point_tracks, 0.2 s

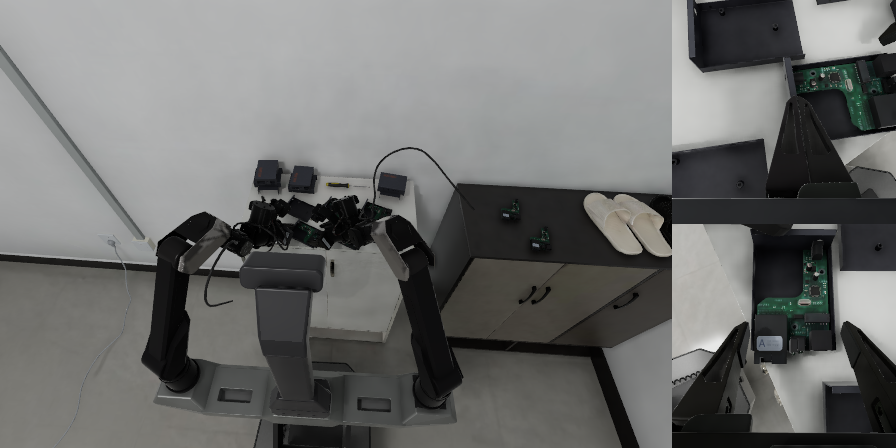R -60 32 1100, -67 8 74, 49 -70 52, 69. L -142 8 1116, 48 -16 86, 80 49 -36, 0. Camera 934, 0 -60 -80
0: (342.9, 231.7, 1.011)
1: (309.6, 244.3, 1.077)
2: (324.2, 224.3, 1.123)
10: (267.5, 233.2, 1.012)
11: (294.2, 227.9, 1.112)
12: (289.5, 224.9, 1.119)

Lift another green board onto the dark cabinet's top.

0: (341.7, 234.1, 1.021)
1: (308.8, 246.8, 1.086)
2: (323.3, 226.8, 1.133)
10: (267.4, 233.2, 1.012)
11: (294.2, 227.9, 1.112)
12: (289.5, 224.8, 1.119)
